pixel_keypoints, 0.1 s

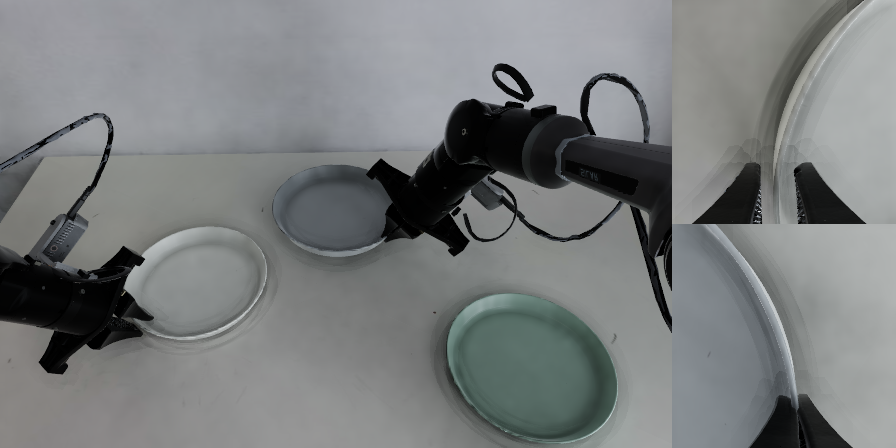R 72 10 638, -37 44 82, 73 69 -4, 3. L -235 115 574, 32 36 88, 54 -83 14, 17. Camera 509, -1 -70 -71

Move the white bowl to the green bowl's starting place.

R601452510546510508556525508 L219612500313622500292667499
